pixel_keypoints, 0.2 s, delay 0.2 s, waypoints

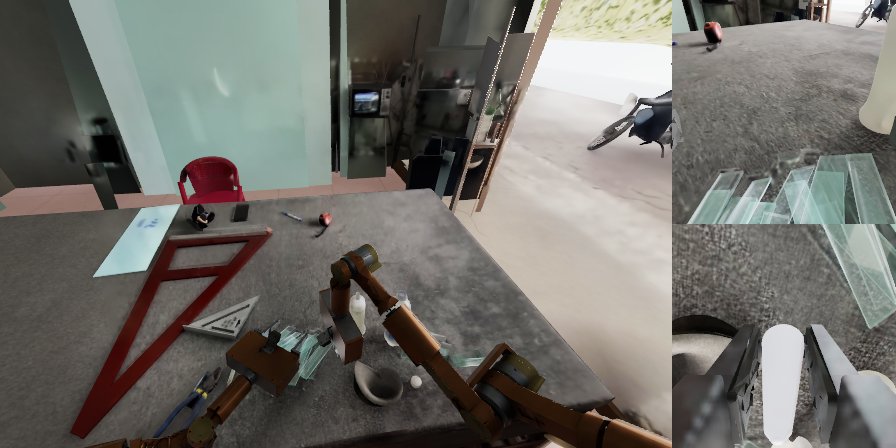R 7 326 719, -1 81 58, -40 -54 74, 16. L -126 293 749, 46 -36 81, 88 27 -38, 84. Base. Camera 785, 0 -82 -58

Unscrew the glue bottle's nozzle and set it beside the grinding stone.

R502669548504713547500699538 L407711485455671490421647490 B500500500
